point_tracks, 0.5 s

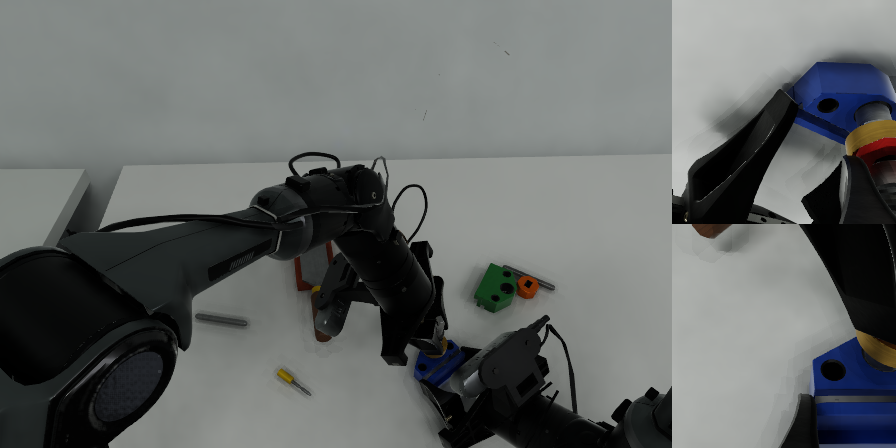R 133 173 594, -49 -17 85, 80 -47 37, 60. L 110 126 578, 48 66 58, 30 -74 60, 25. Camera 580, -5 -67 -74
0: (535.1, 424.1, 0.491)
1: (425.0, 393.0, 0.579)
2: (474.0, 353.2, 0.609)
10: (388.4, 270.3, 0.509)
11: (436.1, 318.0, 0.591)
12: (428.8, 352.6, 0.564)

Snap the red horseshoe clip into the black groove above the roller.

0: (535.7, 423.9, 0.491)
1: (438.9, 381.7, 0.587)
2: (462.7, 362.7, 0.601)
10: (400.1, 273.8, 0.508)
11: (444.8, 331.4, 0.582)
12: (441.8, 346.8, 0.570)
